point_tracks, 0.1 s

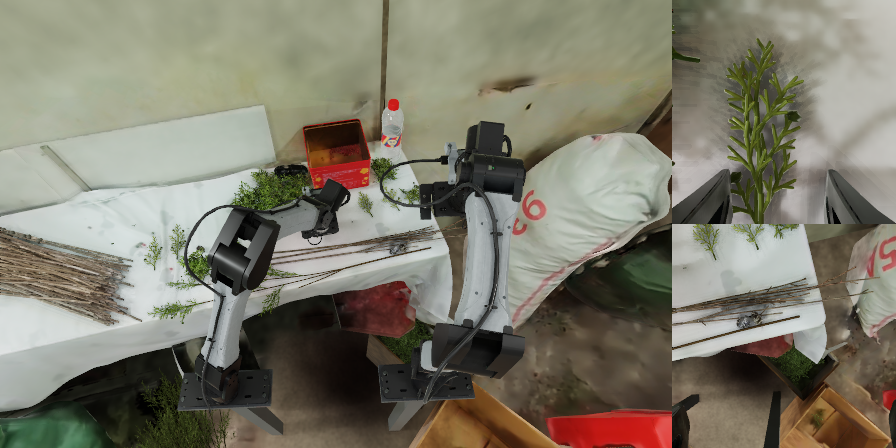R 232 -35 781, 0 13 99, 100 -3 0, 98. L -54 8 1119, -9 11 99, 98 -18 11, 48. Camera 938, -3 -57 -82
0: (468.8, 194.7, 0.662)
1: (420.1, 207.6, 0.781)
2: (477.5, 205.9, 0.781)
10: (319.4, 222.1, 1.000)
11: (328.9, 224.5, 1.123)
12: (306.2, 228.6, 1.115)

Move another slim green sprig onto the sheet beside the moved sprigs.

10: (317.2, 222.0, 1.004)
11: (327.3, 225.2, 1.126)
12: (304.6, 229.2, 1.119)
